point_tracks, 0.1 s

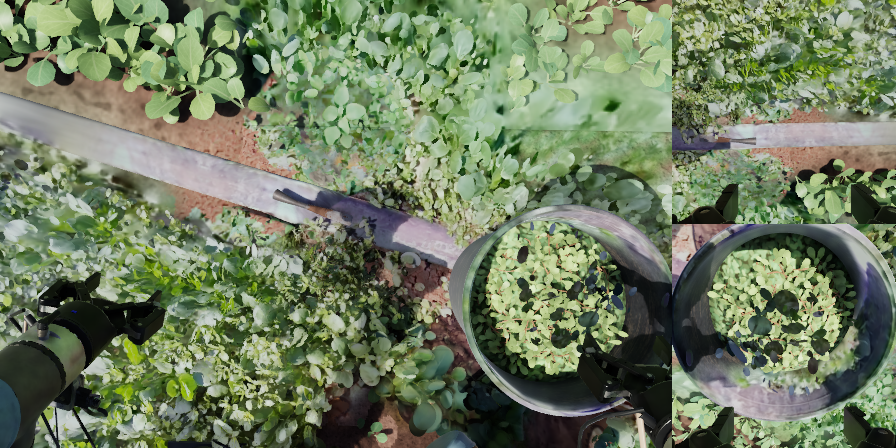R 383 156 675, 5 -41 91, -100 -3 4, 88. L -303 93 737, 8 -30 95, -96 -28 0, 87. Camera 1225, -3 -9 -100
0: (671.2, 406.8, 0.566)
1: (662.5, 342.0, 0.673)
2: (580.5, 338.9, 0.678)
10: (82.5, 328.2, 0.623)
11: (93.3, 277.0, 0.737)
12: (163.9, 297.8, 0.737)

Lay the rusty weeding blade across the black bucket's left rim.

10: (152.6, 261.0, 0.685)
11: (163.0, 221.5, 0.801)
12: (216.3, 262.8, 0.802)
